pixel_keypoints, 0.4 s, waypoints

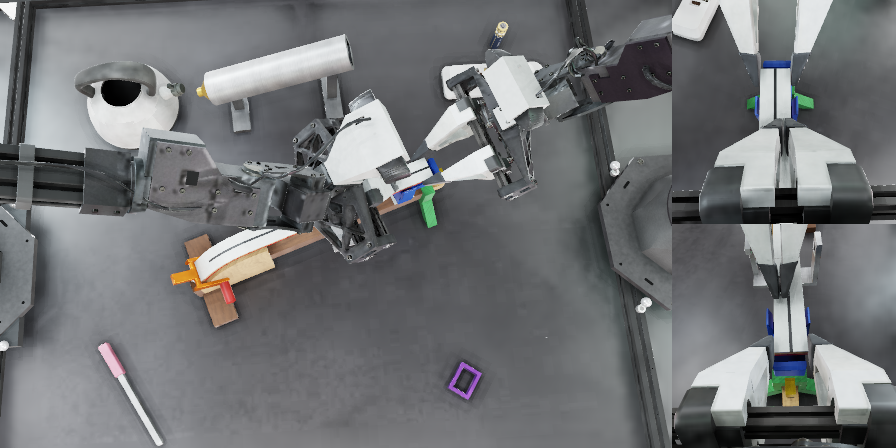R 108 -67 709, -81 43 39, -36 -90 23, 26. L 62 -44 691, 63 -9 77, 40 88 -23, 0. Camera 782, 0 -26 -97

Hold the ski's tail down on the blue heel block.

R684342502595428506588407498 L495442509567445501560423501
